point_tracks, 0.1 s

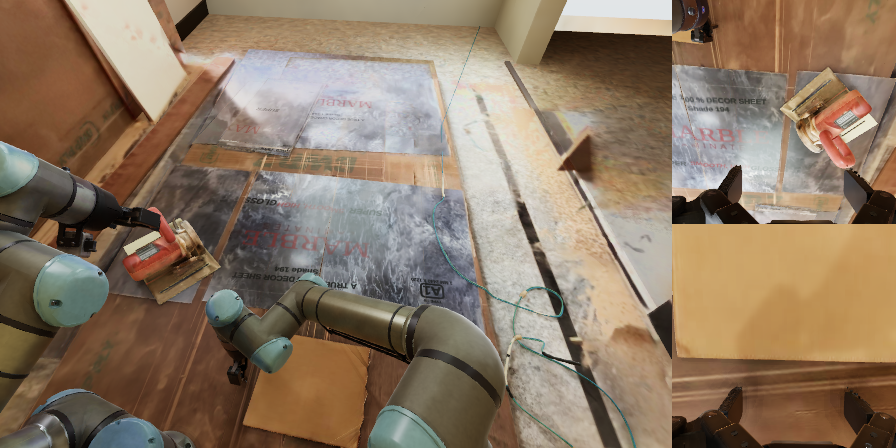R -236 377 951, -2 67 74, -19 73 -66, 88. L -416 2 730, 3 22 97, -100 -5 5, 88. Camera 974, 2 -67 -75
0: (241.3, 344.1, 0.862)
1: (256.3, 343.4, 0.987)
2: (242.3, 382.5, 0.916)
10: (96.9, 209.9, 0.613)
11: (112.3, 223.7, 0.733)
12: (162.2, 226.3, 0.728)

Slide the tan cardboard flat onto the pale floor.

0: (247.8, 346.7, 0.868)
1: (261.8, 345.7, 0.992)
2: (248.3, 384.8, 0.921)
